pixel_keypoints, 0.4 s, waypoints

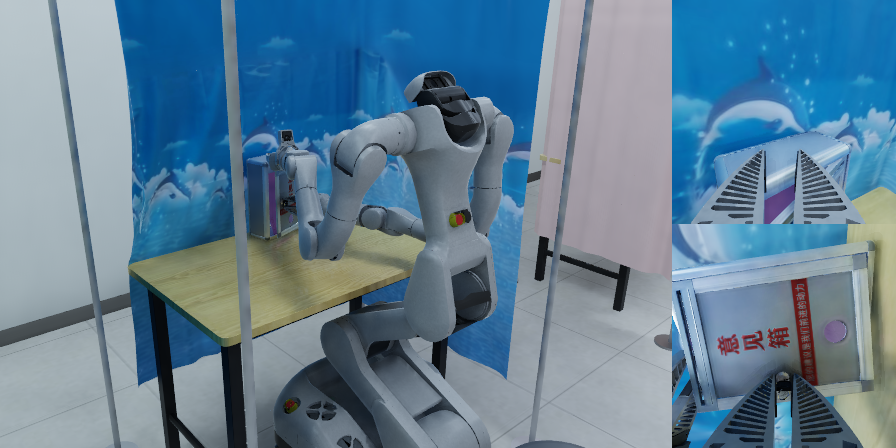R -168 -72 2129, -89 -15 42, -6 97 23, 20. L -205 -234 2125, -28 -18 94, 96 -10 27, 40. Camera 801, 0 -94 -34

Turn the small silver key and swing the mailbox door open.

R498475505465464496464476495 L448411502451408503431410502
